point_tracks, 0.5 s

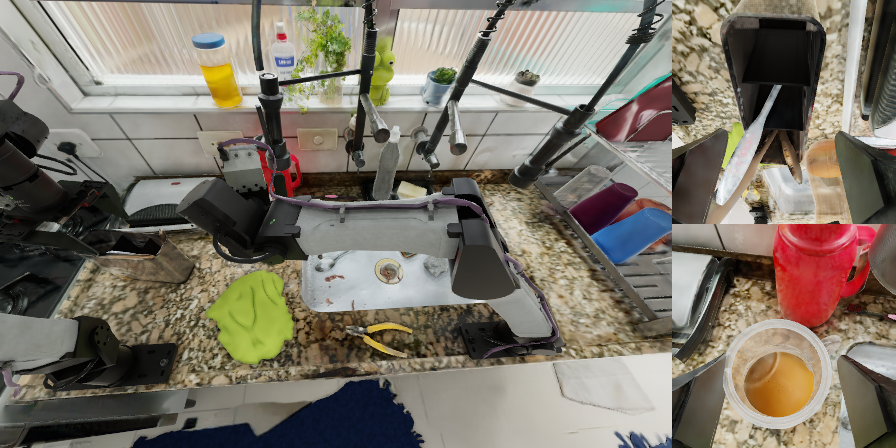R -177 -50 514, -25 -59 77, 97 -16 19, 86. L -464 17 469, -6 61 79, 7 -79 61, 87. Camera 561, 3 -61 -79
0: (254.7, 235.2, 0.422)
1: (230.1, 204.8, 0.504)
2: (280.1, 197.9, 0.525)
10: (51.2, 188.7, 0.374)
11: (121.9, 212.2, 0.502)
12: (85.5, 255.4, 0.436)

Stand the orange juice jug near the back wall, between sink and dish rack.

0: (254.5, 236.0, 0.436)
1: (231.0, 208.3, 0.521)
2: (279.1, 199.5, 0.539)
10: (51.1, 188.9, 0.374)
11: (121.9, 212.2, 0.502)
12: (85.6, 255.5, 0.436)
